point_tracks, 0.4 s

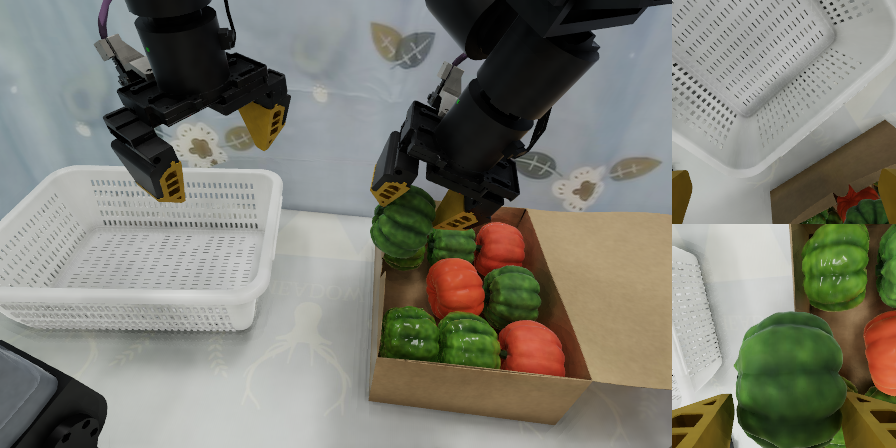R 78 -19 390, -34 54 77, 92 37 15, 50. L -112 -60 375, 2 67 74, 65 -57 50, 92. Camera 405, 3 -75 -66
0: (491.4, 114.9, 0.298)
1: (382.3, 192.0, 0.385)
2: (444.2, 218.3, 0.395)
10: (180.8, 33.9, 0.287)
11: (263.3, 135.9, 0.403)
12: (169.3, 193.2, 0.347)

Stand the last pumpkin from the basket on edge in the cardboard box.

0: (495.8, 109.6, 0.296)
1: (399.5, 200.6, 0.384)
2: (455.2, 218.4, 0.389)
10: (183.5, 39.8, 0.295)
11: (242.7, 140.3, 0.417)
12: (144.5, 186.1, 0.351)
